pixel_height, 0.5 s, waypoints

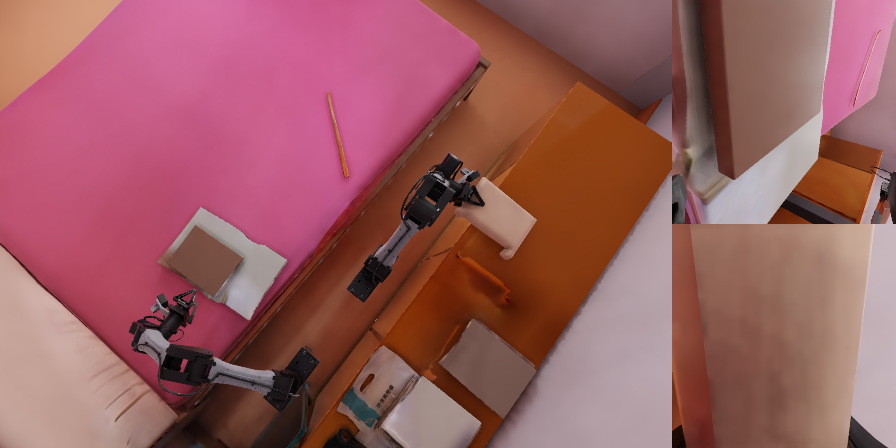R 514 1327 324, 85 15 -51, 13 -99 -6, 48. L -526 1409 -14, 41 53 74, 25 -85 47, 98. Camera 1728, 0 98 19, 100 0 0

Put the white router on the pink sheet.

R477205406497502497458 L193299318500499500500
